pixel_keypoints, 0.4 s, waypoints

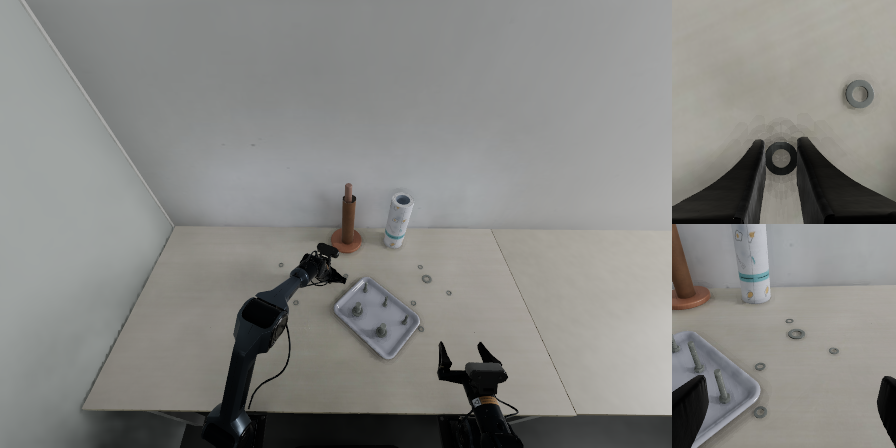R 335 331 743, 1 -57 82, 100 3 1, 100. L -28 193 1053, 18 31 94, 91 32 -28, 18. Camera 952, 0 -66 -75

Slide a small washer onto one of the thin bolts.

R644757500 L521562405531574412525568413
